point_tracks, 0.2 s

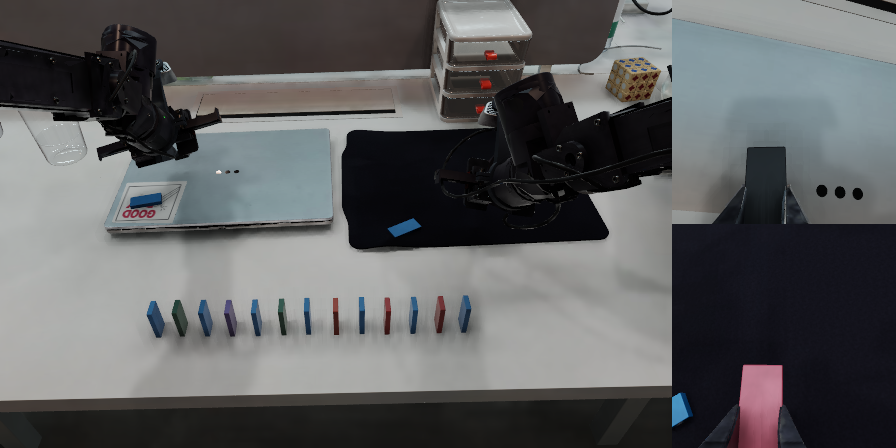R 192 -38 704, -12 8 99, 98 15 11, 19. L -231 -109 789, 8 12 99, 96 -27 -5, 19. Camera 520, -3 -74 -68
0: (523.5, 180.1, 0.586)
1: (466.8, 192.7, 0.702)
2: (495.2, 197.2, 0.706)
10: (145.0, 126.1, 0.670)
11: (192.9, 146.6, 0.788)
12: (167.6, 153.8, 0.789)

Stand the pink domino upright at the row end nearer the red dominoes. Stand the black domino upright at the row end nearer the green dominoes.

0: (532.6, 166.9, 0.566)
1: (481.1, 193.3, 0.682)
2: (495.7, 198.2, 0.683)
10: (129.7, 120.3, 0.642)
11: (175.1, 150.6, 0.759)
12: (162.3, 156.3, 0.759)
